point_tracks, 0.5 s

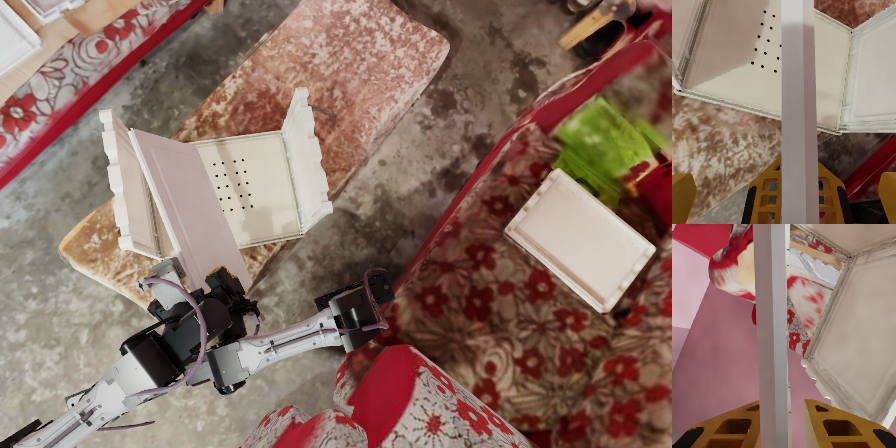R -243 109 979, -31 -88 37, -89 41 22, 15. L -266 113 908, -5 -51 86, 89 -42 -19, 93. Camera 1249, 20 -16 -97
0: (231.7, 332.4, 0.935)
1: (225.5, 273.5, 0.975)
2: (211.5, 279.9, 0.983)
10: (183.5, 326.0, 0.805)
11: (222.2, 271.0, 0.897)
12: (173.3, 294.0, 0.919)

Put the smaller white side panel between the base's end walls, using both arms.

0: (231.7, 332.4, 0.935)
1: (222.5, 274.9, 0.977)
2: (214.4, 278.6, 0.981)
10: (185.7, 325.4, 0.799)
11: (214.7, 274.6, 0.896)
12: (183.2, 289.2, 0.909)
